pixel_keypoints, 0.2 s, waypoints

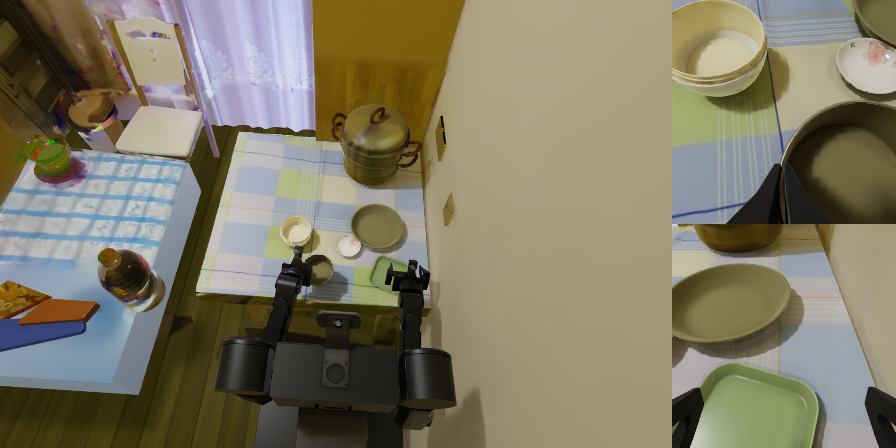R 246 154 1355, 5 -56 83, 100 8 0, 99. L -115 144 1346, 19 -28 94, 97 18 -15, 3. Camera 1317, 3 -54 -84

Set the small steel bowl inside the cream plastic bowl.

R573599499 L455581495467559495464558494
